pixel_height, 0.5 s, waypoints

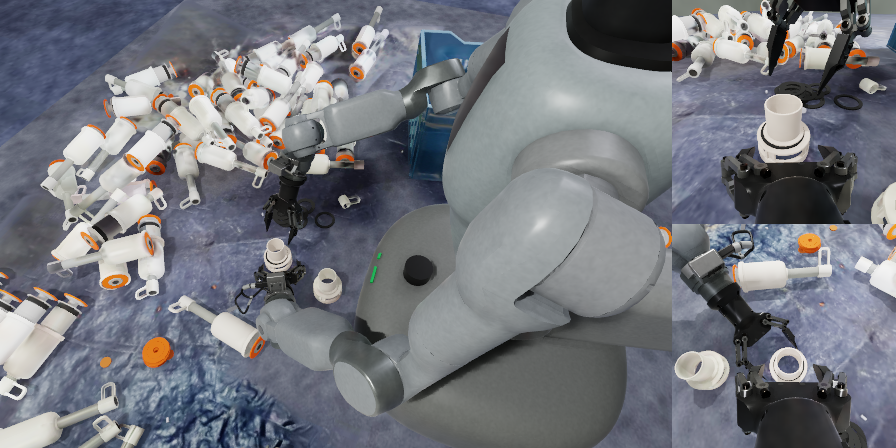R -158 909 616, -27 89 -38, -82 0 58, 76. L -162 1013 589, -13 54 83, 99 0 16, 96. Camera 1028, 0 81 58, 100 0 0

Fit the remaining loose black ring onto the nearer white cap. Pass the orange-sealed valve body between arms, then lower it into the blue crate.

R312202119500466501501 L275275102497484498501
